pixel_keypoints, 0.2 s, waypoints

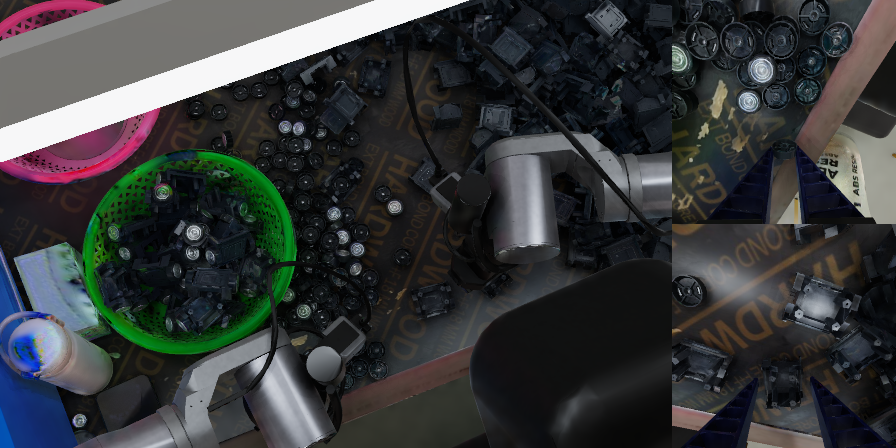R 201 59 1220, -2 26 97, 78 -60 17, 53. L -43 227 1177, 8 19 98, 73 65 -19, 23. Camera 1211, 0 -28 -96

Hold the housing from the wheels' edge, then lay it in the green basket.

R669543508629601506673548507 L454765500474776501459756498
